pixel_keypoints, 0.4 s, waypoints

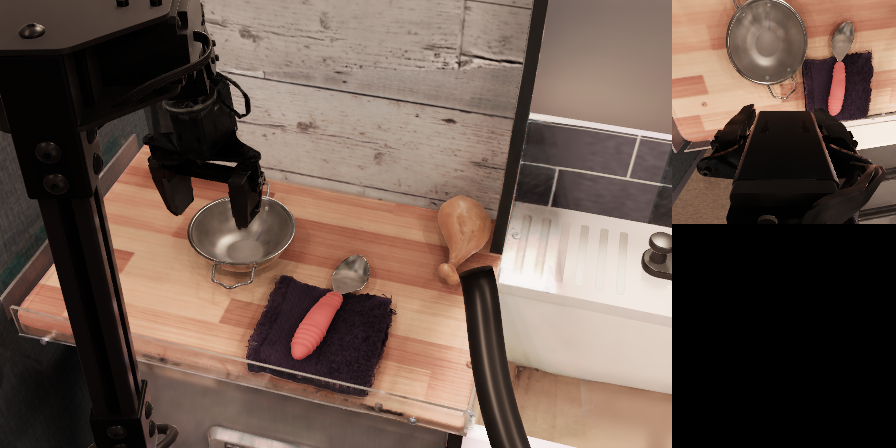R -98 -18 694, 9 76 64, 92 18 -35, 51. Camera 560, 0 -75 -66

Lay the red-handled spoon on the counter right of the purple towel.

R487406531449575518521609526
